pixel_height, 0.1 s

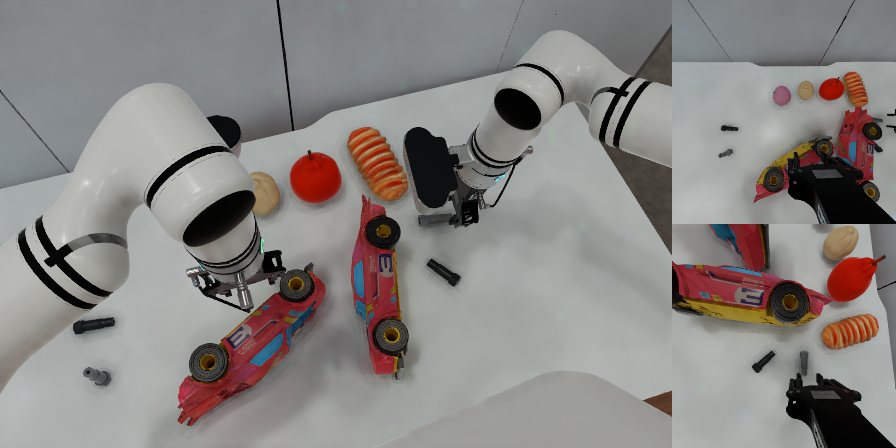R 178 695 379, -2 99 14, -14 -14 98, 34. L -103 576 215, -5 98 17, 96 0 28, 47. Camera 748, 0 89 45, 100 0 0

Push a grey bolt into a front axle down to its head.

R448212039500498500499 L248282171500500500501
